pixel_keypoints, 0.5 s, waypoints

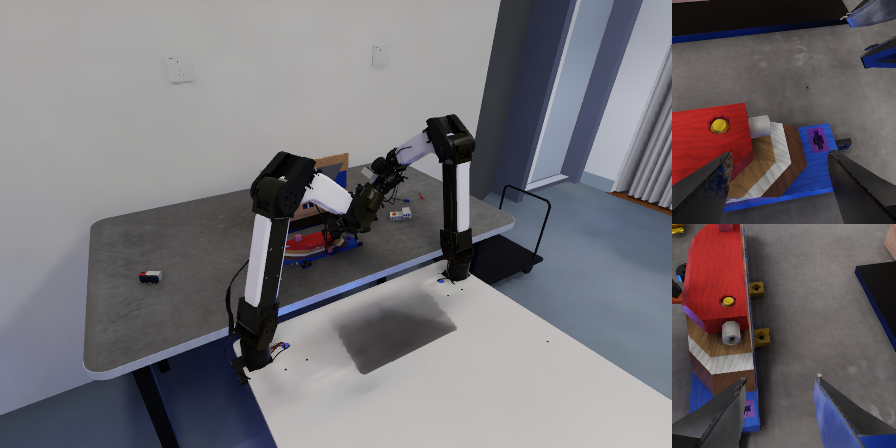R 54 -43 1228, -77 64 0, -35 -43 83, 34. L 26 16 1144, -20 15 97, 95 -22 23, 50. Camera 666, 0 -87 -49

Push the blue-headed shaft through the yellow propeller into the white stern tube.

R573437584545465614544458606 L546489636551490621529492631
